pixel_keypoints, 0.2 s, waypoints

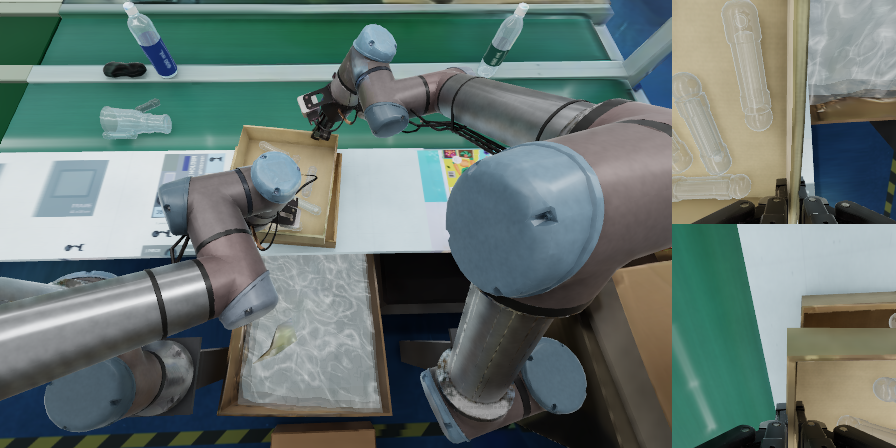R -56 -249 806, -44 28 85, -11 92 -36, 9. L -225 12 699, -45 27 85, -11 93 -36, 9. Camera 777, 2 -36 -93

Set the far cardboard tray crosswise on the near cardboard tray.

R497326502479362499478371503 L417488499407516501408505497
